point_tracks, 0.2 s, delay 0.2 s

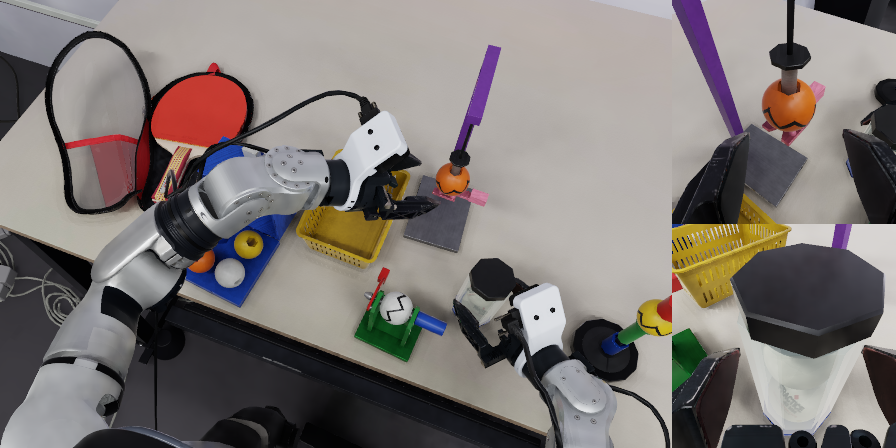R 186 88 665, -39 -59 71, 91 -36 20, 72. L 98 -47 609, 89 -4 46, 28 84 -46, 54. Camera 687, 0 -48 -88
0: (549.8, 369.7, 0.580)
1: (453.2, 308.9, 0.655)
2: (516.0, 280.7, 0.674)
10: (327.8, 183.7, 0.554)
11: (433.3, 209.9, 0.592)
12: (410.4, 157.8, 0.626)

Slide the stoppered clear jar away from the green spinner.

0: (545.2, 366.3, 0.584)
1: (454.7, 304.9, 0.662)
2: (507.0, 281.2, 0.678)
10: (326.8, 182.1, 0.553)
11: (432.7, 207.5, 0.592)
12: (409.4, 155.9, 0.626)
